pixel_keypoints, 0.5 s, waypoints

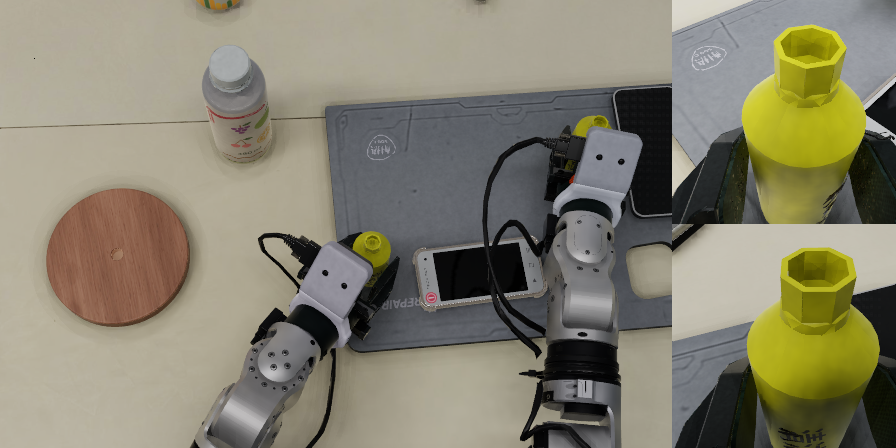R 258 -87 986, 19 -76 62, 98 20 -5, 40. L 37 29 947, 54 -61 58, 82 55 -18, 40. Camera 962, 0 -32 -95

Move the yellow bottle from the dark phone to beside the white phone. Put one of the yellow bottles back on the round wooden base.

R748504499709360500790382498 L473672501576585498508514504
